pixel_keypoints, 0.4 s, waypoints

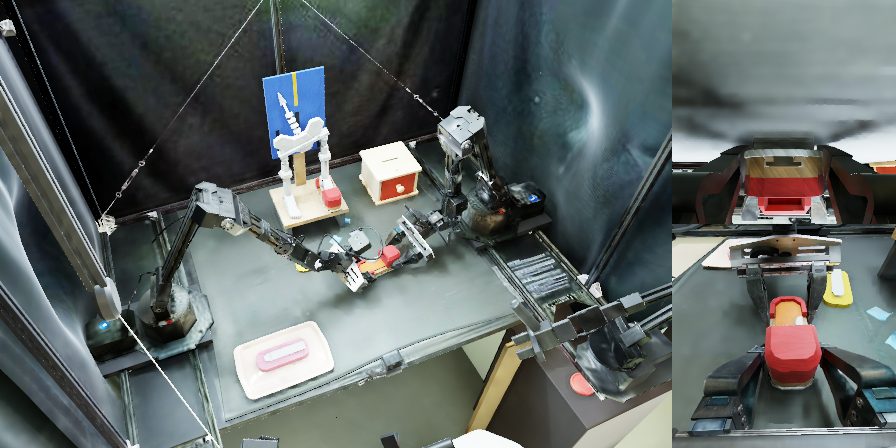R 147 95 1447, -83 55 -5, -46 -64 61, 50. L 91 134 1443, 70 16 70, -47 -64 61, 51. Camera 1153, 0 -68 -73

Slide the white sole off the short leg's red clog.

R587515500556560505547542497 L488573489513567488525591491
